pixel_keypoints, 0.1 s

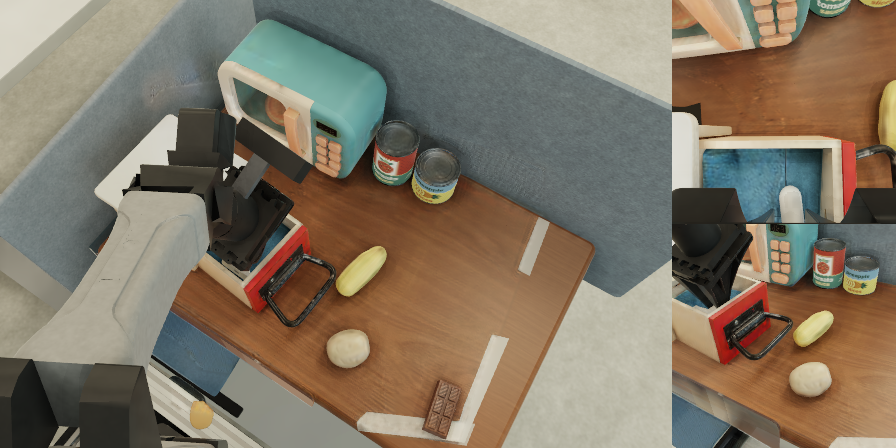R -115 36 742, 26 9 96, 78 56 -27, 26. Camera 747, 0 -44 -90

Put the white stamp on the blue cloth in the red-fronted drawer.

R364525469395517475426552473
